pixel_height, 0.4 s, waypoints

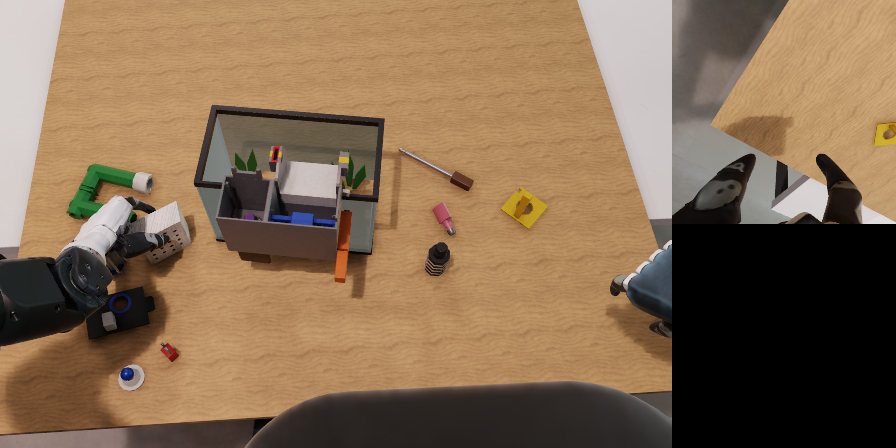R 349 693 241, 16 98 14, -64 0 76, 47, tips 11 87 175, 12 148 182, -3 97 122, -22 100 124, -41 101 123. L -255 804 407, 48 83 29, -51 0 86, 44, tips -10 91 176, -11 150 186, 4 98 123, 23 100 124, 41 103 123. Camera 886, 0 89 45, 100 0 0

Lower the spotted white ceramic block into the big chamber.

R637310193501499499504t500500500i500500500l500500500 L159226082500499500456t500503499i500495500l500500500
